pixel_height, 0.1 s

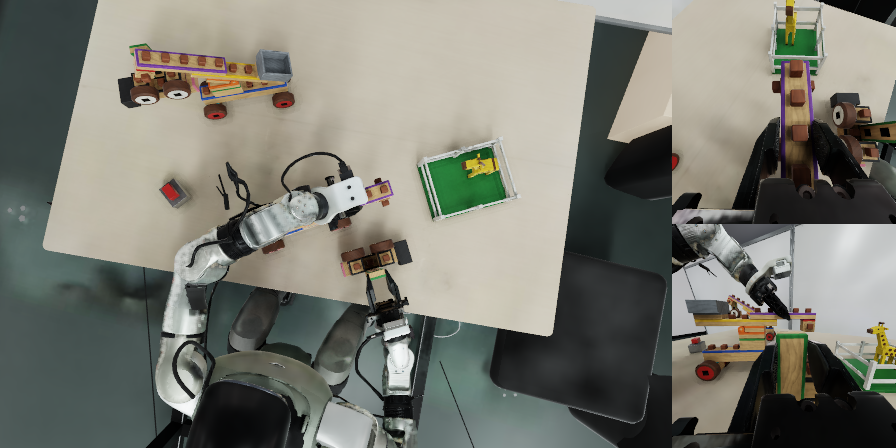R 85 799 -48, -27 -25 93, 96 -1 28, 31. L 43 773 104, 67 71 22, 31 1 -95, 31. Camera 935, 0 100 7, 100 0 0

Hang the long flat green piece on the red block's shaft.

R392262138501499501469 L357199163500500500469
